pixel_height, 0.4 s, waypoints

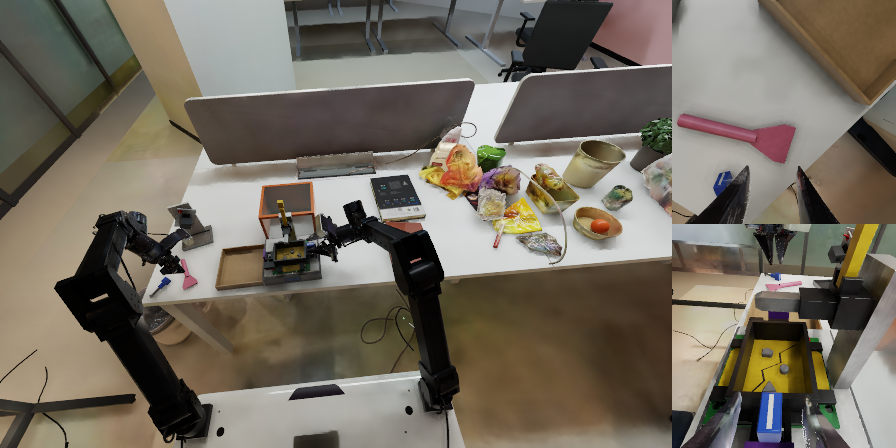R -108 725 519, -94 31 -11, -12 -1 99, 41. L -530 741 452, 21 97 9, 75 -10 -65, 33. Camera 831, -3 77 64, 100 3 0

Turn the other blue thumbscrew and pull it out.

R311245104500501500499 L204260114533522461501
